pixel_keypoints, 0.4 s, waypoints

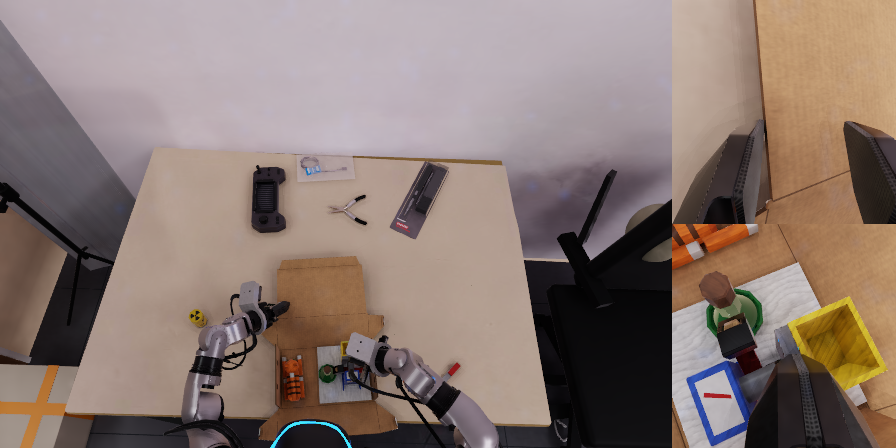R 39 315 986, -63 17 76, 33 -82 46, 0. L -142 210 1074, 52 -16 84, 81 -23 -54, 40. Camera 1098, 2 -48 -87

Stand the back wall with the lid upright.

R553706504516707505519695505 L403657482454633446440627467
